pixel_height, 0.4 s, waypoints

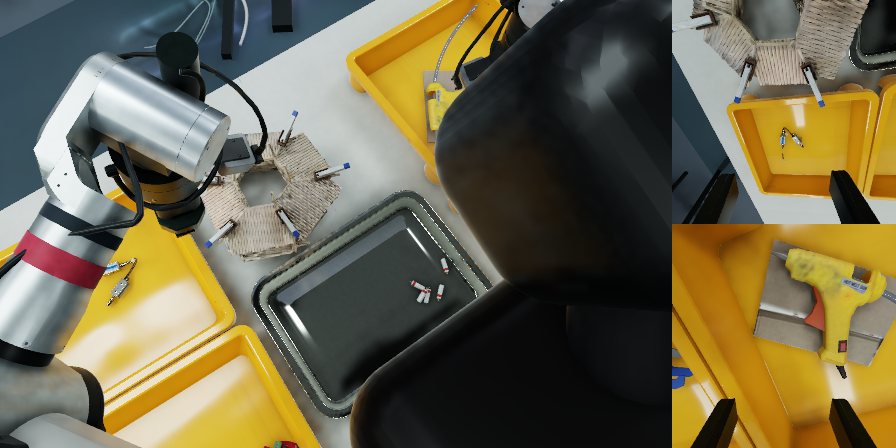R 294 793 525, 0 100 -3, -24 2 97, 62. L -211 638 266, -20 97 9, 41 17 -89, 63. Camera 891, 0 94 34, 100 0 0

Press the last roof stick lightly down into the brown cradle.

R528087143502498499501 L174197252500500500501
